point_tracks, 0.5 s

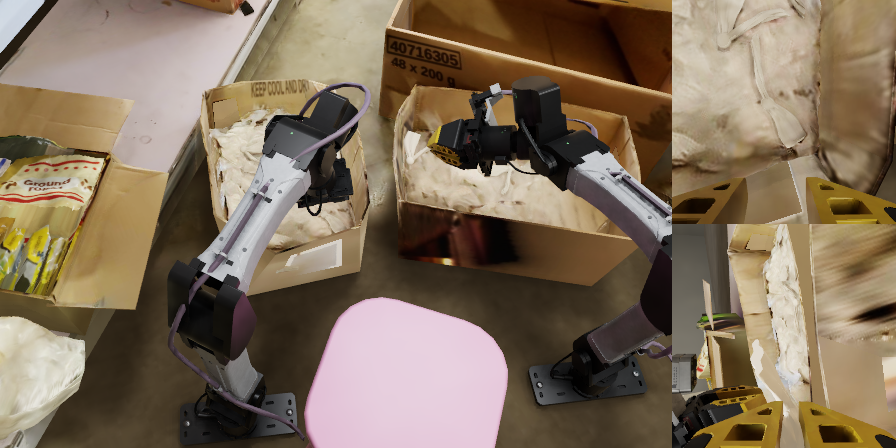R 169 -134 1098, -87 -4 49, 41 50 76, 6. L -21 -52 1086, 9 20 98, 98 -17 -5, 26. Camera 1145, 0 -52 -86
0: (506.9, 143.1, 1.039)
1: (433.6, 140.3, 1.089)
2: (438.0, 149.3, 1.108)
10: (315.3, 173.3, 0.968)
11: (337.2, 190.6, 1.084)
12: (310.2, 195.4, 1.087)

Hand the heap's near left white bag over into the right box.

0: (547.4, 152.4, 1.058)
1: (478.4, 142.3, 1.124)
2: (482.3, 147.9, 1.139)
10: (321.5, 167.1, 1.018)
11: (337.2, 191.1, 1.133)
12: (312.2, 200.0, 1.129)
